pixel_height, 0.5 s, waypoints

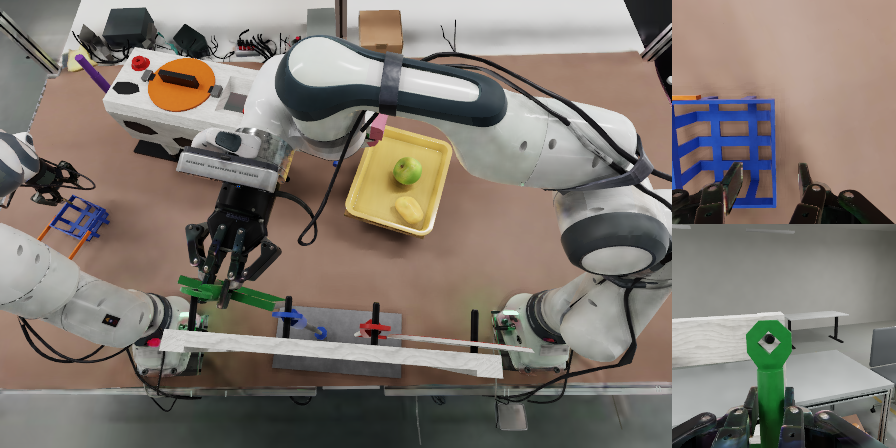R -170 445 66, -26 15 -95, -96 0 27, 21. L -833 928 453, 0 100 0, 40 -1 92, 47. Camera 1040, -2 94 35, 100 2 0

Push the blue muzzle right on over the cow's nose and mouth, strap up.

R212312591500500500479 L075194112500500500499
